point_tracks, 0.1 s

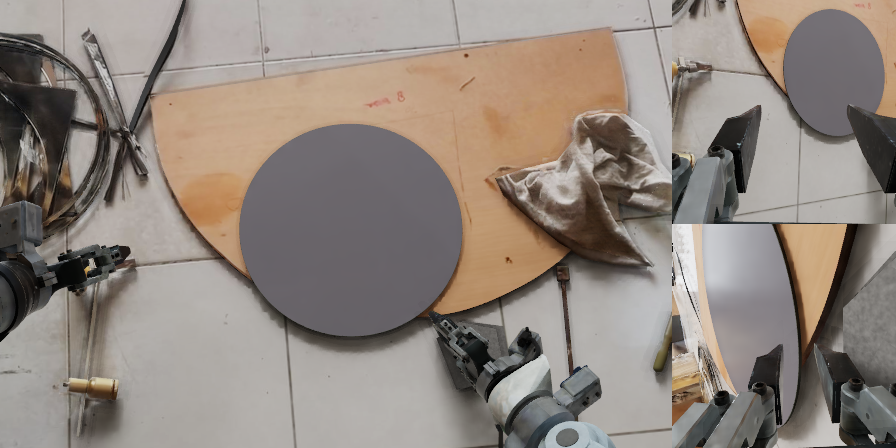R 140 136 1324, -49 -49 72, 32 67 67, 22. L -254 37 1042, 34 -18 93, 89 -25 -37, 55. Camera 1331, 0 -31 -95
0: (489.2, 373.6, 1.238)
1: (432.8, 312.4, 1.310)
2: (440.3, 330.6, 1.339)
10: (34.4, 283.3, 0.931)
11: (131.4, 249.5, 1.028)
12: (76.3, 265.5, 1.056)

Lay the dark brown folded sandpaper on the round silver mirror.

0: (491.7, 372.8, 1.230)
1: (433.3, 314.4, 1.305)
2: (442.4, 332.5, 1.332)
10: (34.4, 283.3, 0.931)
11: (131.3, 249.6, 1.028)
12: (76.2, 265.6, 1.056)
